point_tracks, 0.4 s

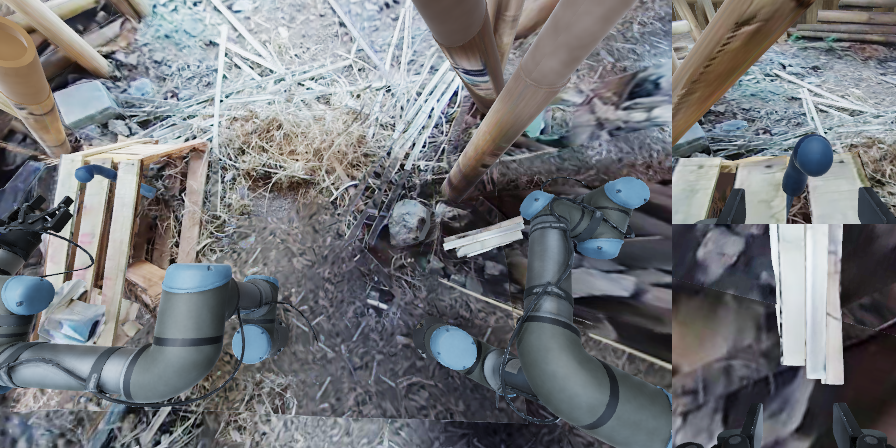R 709 3 953, 8 25 97, -25 -93 26, 49. L -743 -67 748, 6 -79 61, 100 4 -5, 74. Camera 1141, -4 -25 -97
0: (572.3, 214.9, 0.837)
1: (550.8, 234.5, 0.944)
2: (541.8, 215.3, 0.962)
10: (21.9, 235.6, 0.675)
11: (72.3, 199.2, 0.746)
12: (38.5, 198.0, 0.750)

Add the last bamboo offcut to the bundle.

0: (582.8, 211.1, 0.800)
1: (559.3, 231.9, 0.907)
2: (549.6, 211.9, 0.925)
10: (21.9, 235.6, 0.675)
11: (72.4, 199.2, 0.746)
12: (38.5, 198.0, 0.750)
